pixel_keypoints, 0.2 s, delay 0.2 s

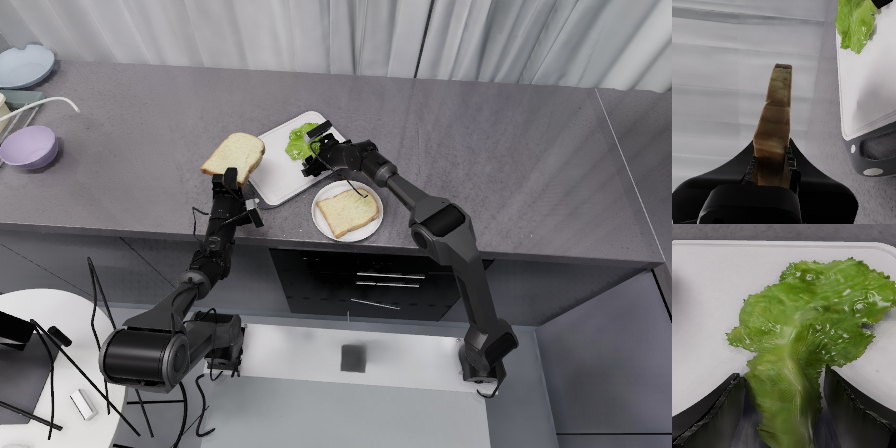R -58 -178 1014, -52 -9 85, 73 -57 39, 58. L -234 -111 842, 3 -87 50, 0 50 87, 14. Camera 815, 0 -49 -87

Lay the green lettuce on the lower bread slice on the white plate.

R502399502470413503488395500 L389495500400433496396421503
